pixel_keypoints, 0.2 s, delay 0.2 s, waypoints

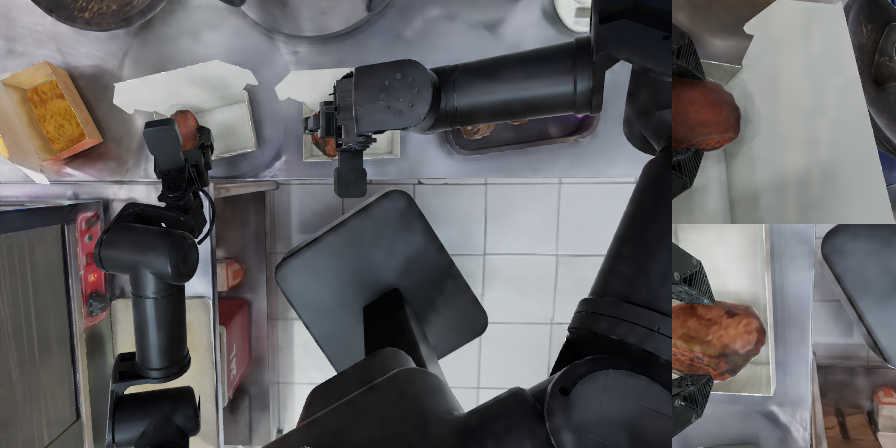R -13 -189 803, -17 -12 98, -99 5 -16, 56. L -312 -190 819, -27 -68 68, 96 -21 17, 52. Camera 875, -5 12 -99

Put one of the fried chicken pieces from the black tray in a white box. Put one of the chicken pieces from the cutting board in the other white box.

R503352527510362522477363525 L353414526367360523335369524
